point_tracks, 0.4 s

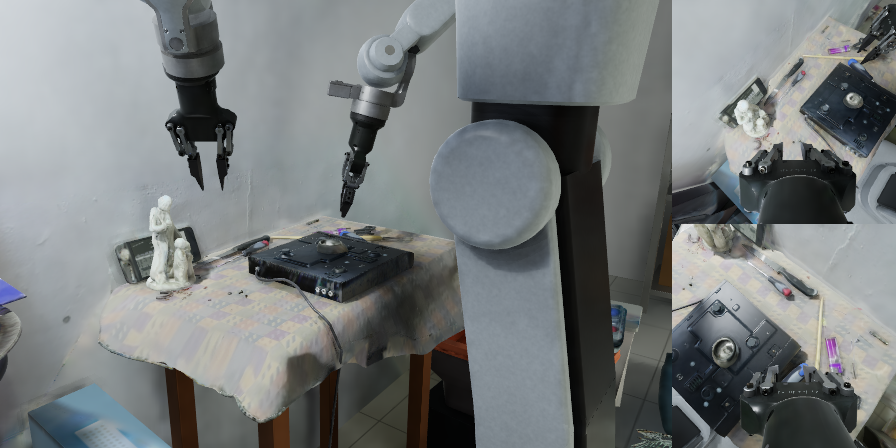R 14 -29 1085, -25 94 24, -6 -27 96, 38. L -183 -60 803, -1 76 65, 100 -1 3, 28. Camera 352, 0 -96 -27
0: (358.9, 151.0, 1.056)
1: (344.1, 212.9, 1.057)
2: (342.1, 205.9, 1.113)
10: (199.8, 110.5, 0.725)
11: (228.3, 183.1, 0.804)
12: (195.9, 183.3, 0.802)

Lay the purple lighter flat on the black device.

0: (361.1, 150.4, 1.119)
1: (348.9, 209.0, 1.118)
2: (343.8, 202.7, 1.172)
10: (199.8, 110.6, 0.725)
11: (228.5, 183.1, 0.803)
12: (195.7, 183.3, 0.802)
